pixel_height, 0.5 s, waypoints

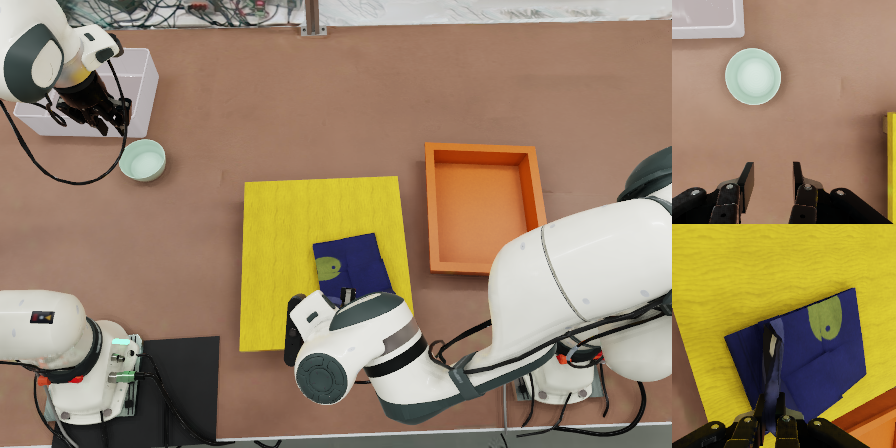R 38 928 198, 13 89 44, 7 -45 89, 12. L -449 786 542, -1 100 0, 100 1 -5, 36. Camera 1099, 1 92 39, 100 -1 0

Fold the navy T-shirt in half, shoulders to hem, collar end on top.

R348322148506498501488 L113130312500500500501
